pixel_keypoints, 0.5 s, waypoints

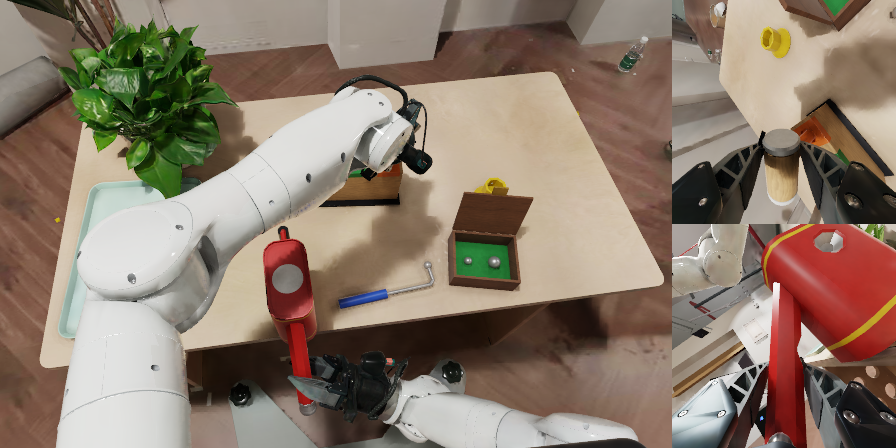R -66 257 755, -90 -35 -26, -13 -36 92, 33. L 116 -147 813, 31 -8 95, -55 80 24, 38. Camera 817, 0 -48 -88

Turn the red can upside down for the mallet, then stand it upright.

R523750500461730521461718480 L549381522559397514564384525
